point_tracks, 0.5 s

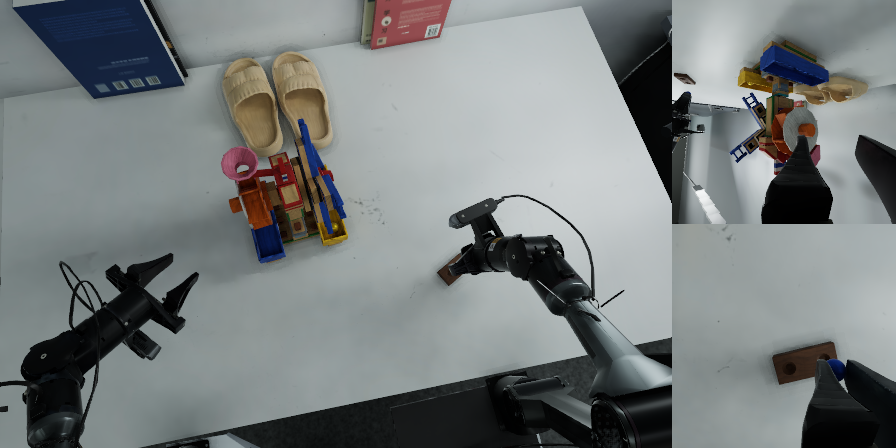R 259 57 890, -10 5 99, 91 -39 12, 19. L -253 77 748, 51 -52 68, -81 -57 16, 47. Camera 930, 0 -29 -96
0: (499.2, 254.4, 0.770)
1: (462.0, 257.7, 0.887)
2: (479.8, 249.6, 0.892)
10: (117.8, 321.0, 0.666)
11: (164.0, 259.4, 0.753)
12: (195.0, 283.6, 0.742)

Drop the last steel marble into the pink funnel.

0: (482.6, 209.2, 0.714)
1: (445.7, 202.3, 0.830)
2: (458.3, 195.9, 0.831)
10: (117.7, 320.9, 0.666)
11: (163.7, 259.2, 0.753)
12: (195.1, 283.7, 0.742)
